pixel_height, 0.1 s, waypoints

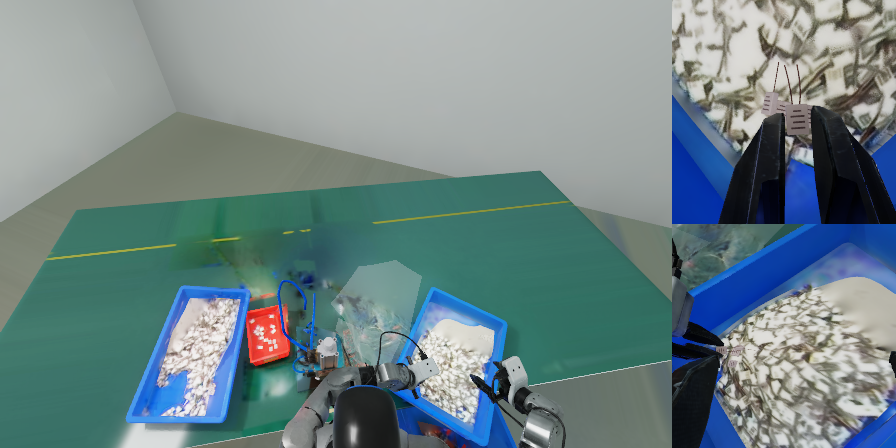R 438 877 247, -36 59 72, 92 9 38, 82. L 303 1036 273, 63 74 23, 31 4 -95, 10. Camera 1094, 2 74 67, 100 -2 0

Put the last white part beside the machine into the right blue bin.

R484370217500500500500 L424374062501502500490
